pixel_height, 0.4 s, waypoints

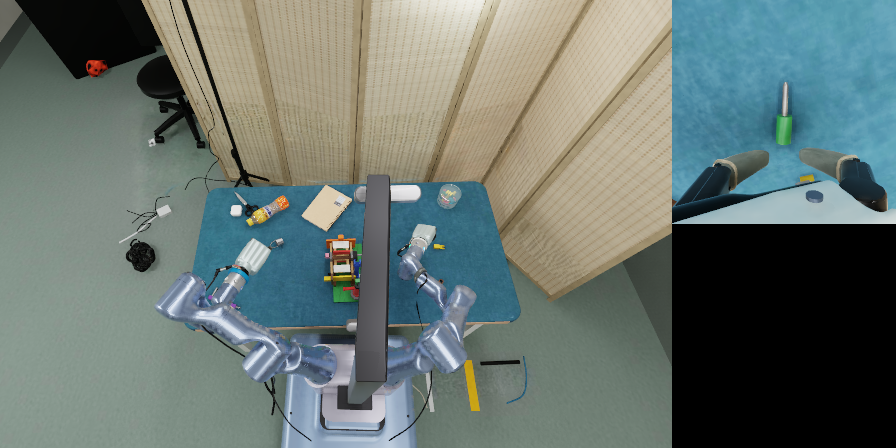R 342 1345 671, 5 100 0, 32 -2 95, 25, tips -6 72 133, -4 121 140, -12 86 85, -30 86 81, -49 91 78. L -277 1133 504, -5 94 32, 50 -26 83, 30, tips -8 68 135, -6 122 142, 5 86 85, 23 87 81, 41 93 78. Camera 1403, -1 87 49, 100 1 0

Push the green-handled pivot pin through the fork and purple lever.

R422244058519509551506t500500500i500500500r500500500l500500500 L262259270500500500506i500499500m500500500
